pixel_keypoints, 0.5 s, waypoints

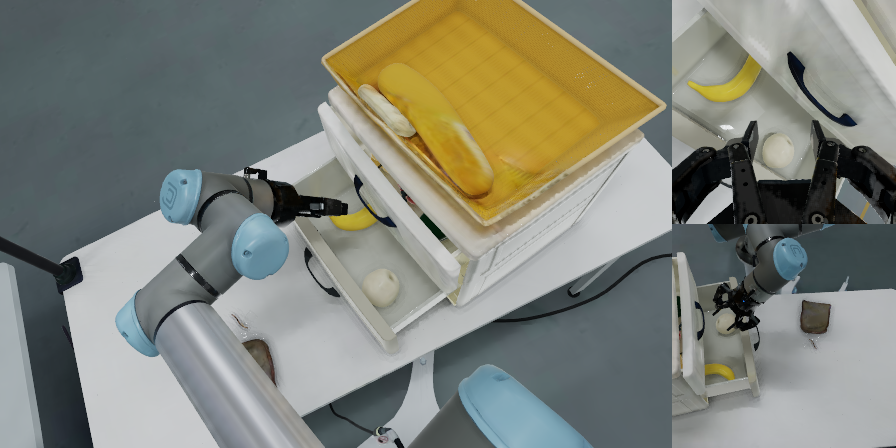R -10 -28 888, 67 3 74, 74 4 -67, 53. Camera 1053, -15 -39 -91

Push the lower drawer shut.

R412596621456589594471562605
